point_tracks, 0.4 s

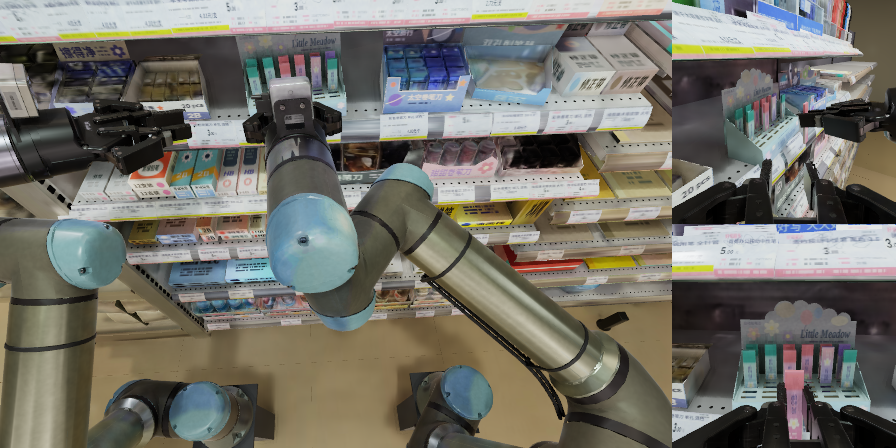R -68 -181 499, -16 -67 72, 99 -14 9, 16. L -222 -138 466, 81 -30 51, 55 69 -48, 30. Camera 1625, -1 -56 -83
0: (296.2, 143.7, 0.412)
1: (278.5, 105.0, 0.497)
2: (302.2, 102.5, 0.500)
10: (74.8, 140.2, 0.405)
11: (184.1, 135.6, 0.454)
12: (172.4, 116.0, 0.478)

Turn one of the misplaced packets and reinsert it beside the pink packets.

0: (295.0, 111.0, 0.422)
1: (281.3, 77.7, 0.507)
2: (294.5, 77.5, 0.510)
10: (74.9, 140.2, 0.405)
11: (184.1, 135.5, 0.454)
12: (172.5, 116.1, 0.478)
